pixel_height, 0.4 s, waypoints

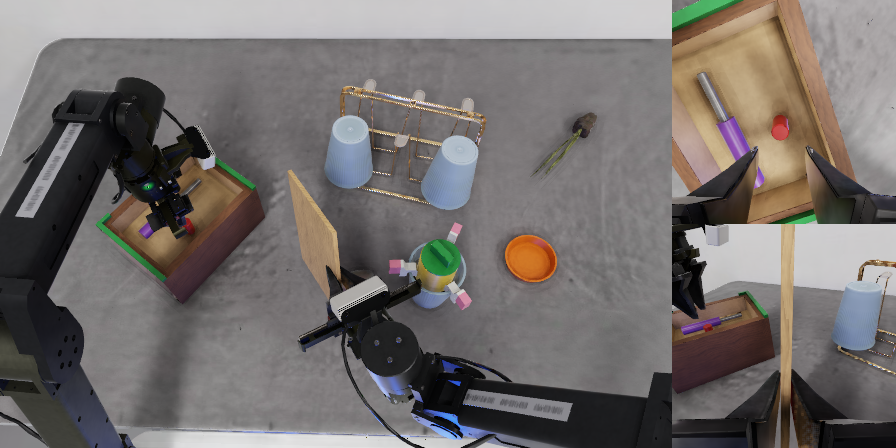R -21 701 271, -47 26 84, 88 10 45, 6. L -260 727 382, 7 100 4, 50 0 -87, 35. Camera 864, -2 90 44, 100 3 0

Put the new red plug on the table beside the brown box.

R334273163500500500494 L186223094500500500501
